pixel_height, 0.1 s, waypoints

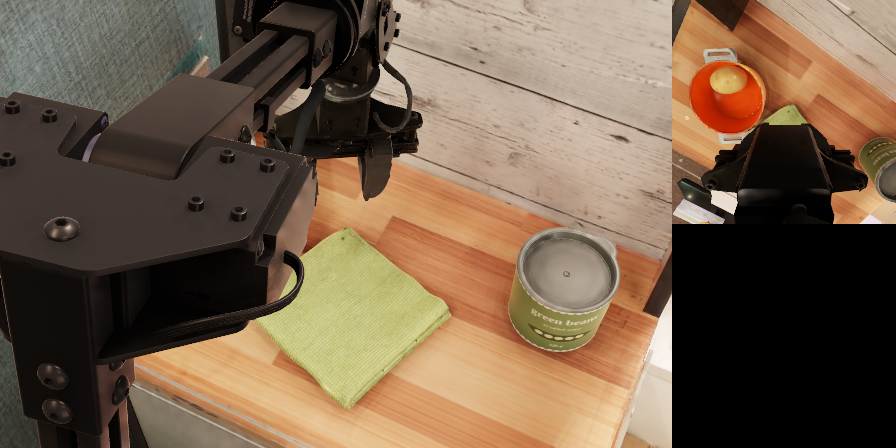R 1 508 404, -4 100 4, 99 3 11, 29. Camera 595, 0 81 58, 100 0 0

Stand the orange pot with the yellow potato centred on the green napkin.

R297169067497505501501
